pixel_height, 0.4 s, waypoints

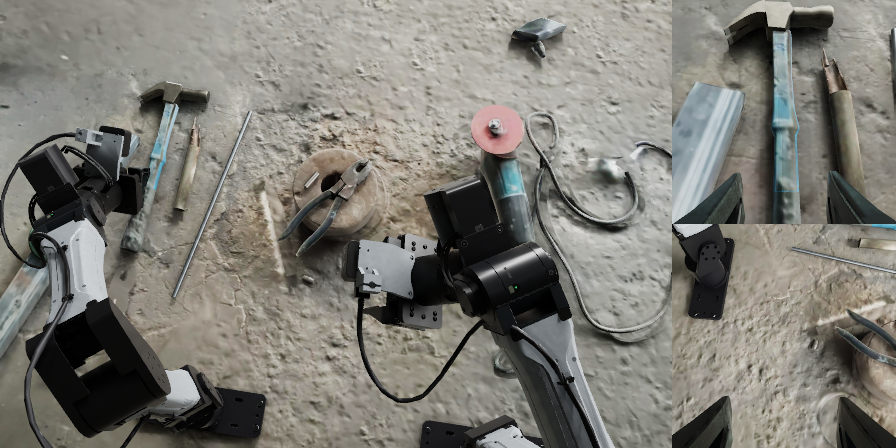R 45 756 131, -63 77 4, 6 0 100, 55. L -340 949 362, 16 73 67, 98 -5 -18, 46. Camera 1049, 0 96 27, 100 0 0

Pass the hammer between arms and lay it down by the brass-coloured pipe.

R373289291500500499501 L125163124506504503501
